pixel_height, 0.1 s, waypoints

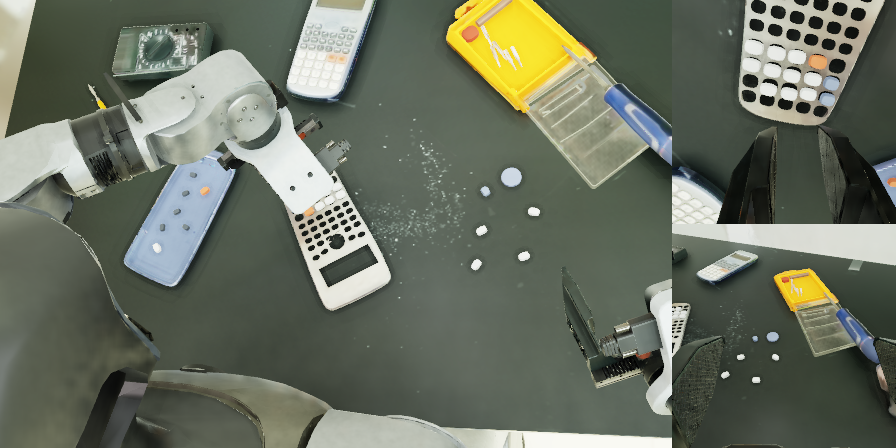R 79 540 154, -27 27 92, 96 2 28, 82. L -221 662 309, -1 100 1, -80 0 -60, 22. Camera 702, -24 91 34, 97 25 0

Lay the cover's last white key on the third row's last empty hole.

R625261163 L247191047500450500501
